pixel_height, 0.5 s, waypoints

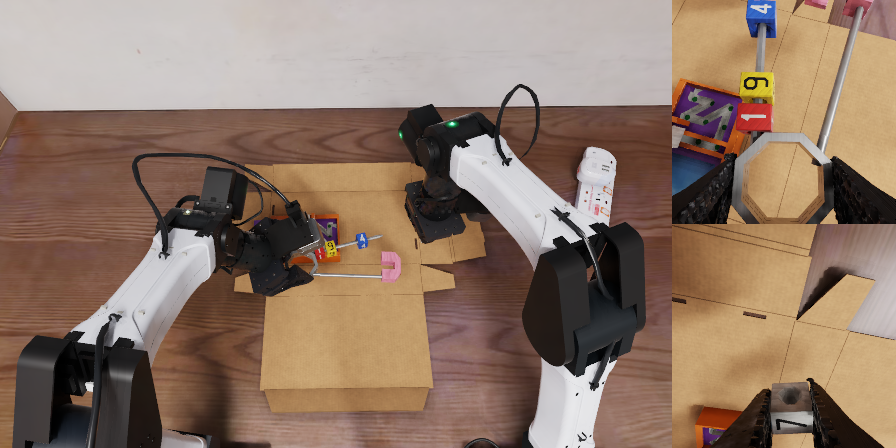R 147 703 382, -2 100 -1, 26 0 -97, 20. L -65 693 320, 61 77 17, 29 -2 -96, 52. Camera 818, -1 87 50, 100 1 0

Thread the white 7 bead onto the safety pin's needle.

R406228121501501501480 L301264125500501500459
